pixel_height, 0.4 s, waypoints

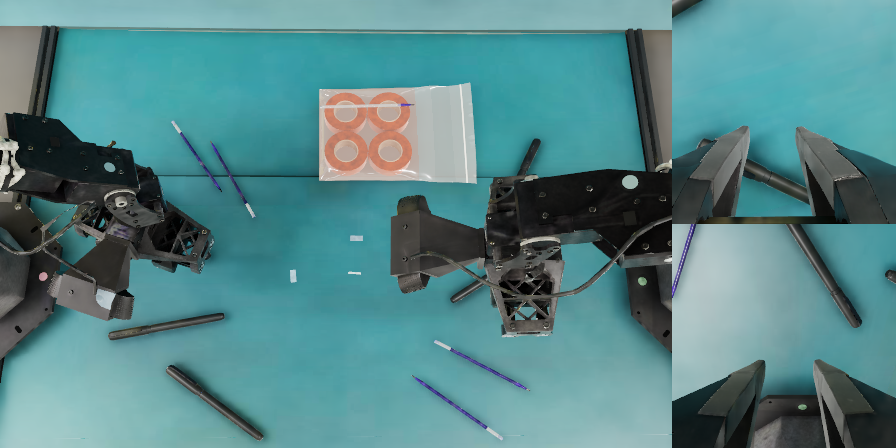R 191 652 150, 18 98 1, -1 -1 100, 26. L -223 756 193, -7 99 -13, -95 -3 30, 25. Camera 801, 0 95 30, 100 0 0

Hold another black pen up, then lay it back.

R514272149500500500501 L161296048499580499502
